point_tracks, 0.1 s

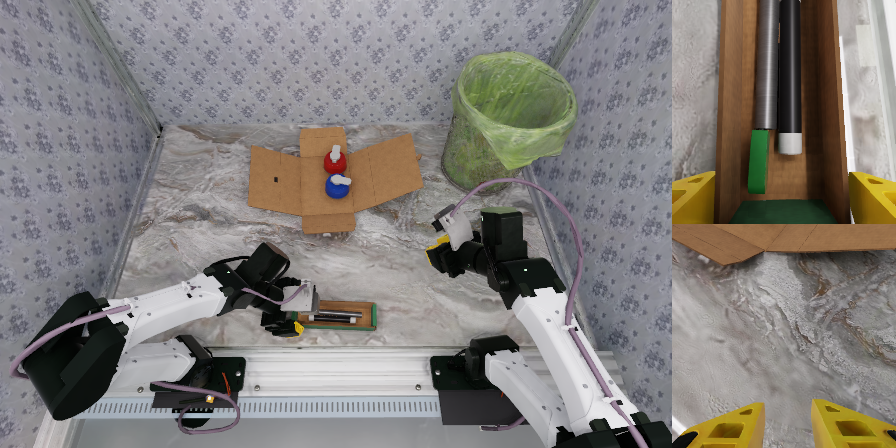R 221 49 783, -40 -13 91, 82 -49 29, 23. L -82 205 830, 57 45 69, -6 85 -52, 64. Camera 853, -1 -50 -87
0: (479.6, 258.7, 0.674)
1: (430.2, 251.6, 0.777)
2: (444.7, 241.6, 0.789)
10: (263.8, 296.1, 0.748)
11: (298.5, 330.7, 0.809)
12: (302.3, 295.3, 0.852)

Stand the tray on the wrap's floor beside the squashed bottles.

0: (479.6, 258.7, 0.674)
1: (430.1, 251.7, 0.777)
2: (444.8, 241.6, 0.789)
10: (264.1, 297.1, 0.751)
11: (298.9, 330.1, 0.814)
12: (302.2, 295.1, 0.856)
